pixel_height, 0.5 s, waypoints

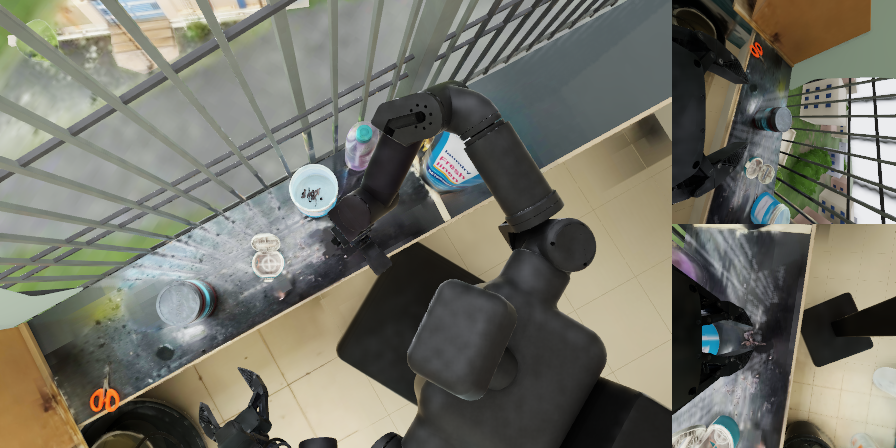R 38 1373 104, 0 100 0, -79 0 -61, 44. L -256 1177 -241, -57 59 58, 73 4 68, 103. Camera 1407, 0 100 9, 100 0 0

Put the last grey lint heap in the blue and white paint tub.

R349234014500500500501
